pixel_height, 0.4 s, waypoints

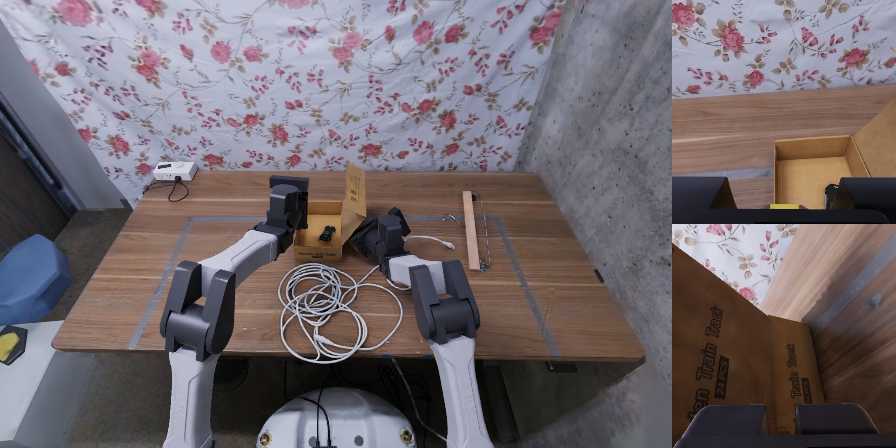R 15 776 707, -46 31 83, 44 89 -9, 0. L -122 691 714, 8 36 93, 99 4 -10, 21. Camera 837, -1 71 70, 100 2 0

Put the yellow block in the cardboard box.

R346236061500500500501 L312198144508474487479
